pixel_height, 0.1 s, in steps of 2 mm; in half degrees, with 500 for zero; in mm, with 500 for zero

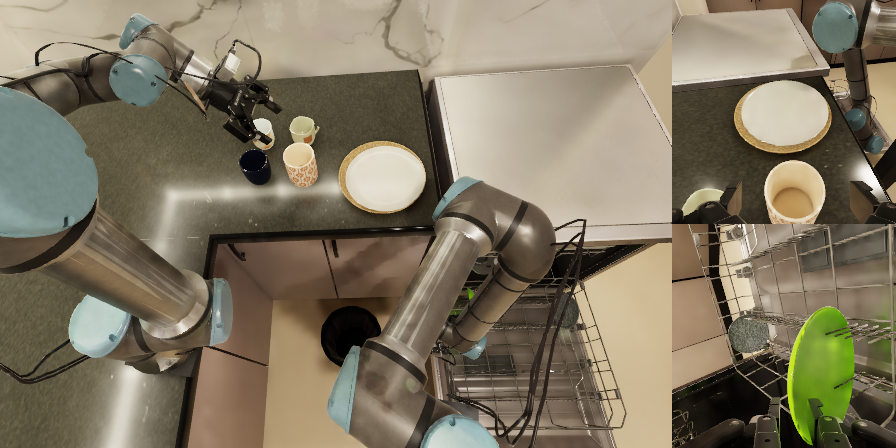R 349 1239 247, 81 51 30, -57 80 19, 25. L -185 617 562, 69 72 -12, -17 0 -98, 87. Camera 1662, -6 89 44, 100 7 0

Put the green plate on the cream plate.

R463319209500501500499 L275127522500500500501
